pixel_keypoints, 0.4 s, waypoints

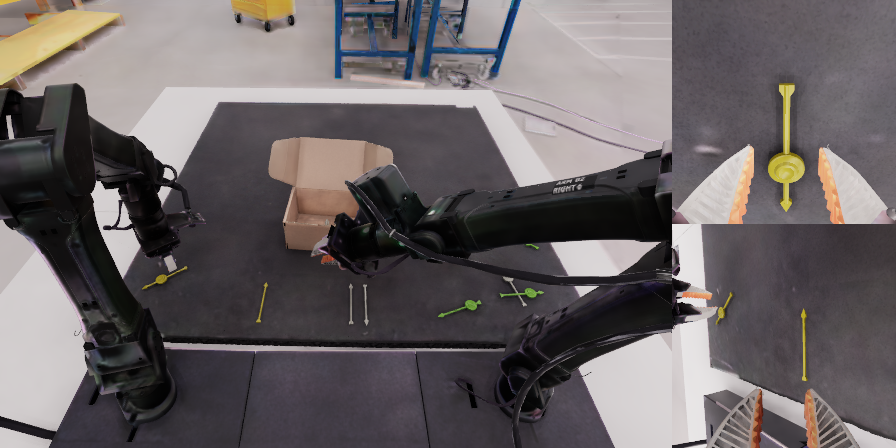R -24 55 631, -69 24 69, 68 56 48, 22. L -352 78 762, 1 74 67, 60 53 -60, 31. Camera 629, 0 -72 -69

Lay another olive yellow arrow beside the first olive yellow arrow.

R538526500477537498496557502 L322508531346580529336556531
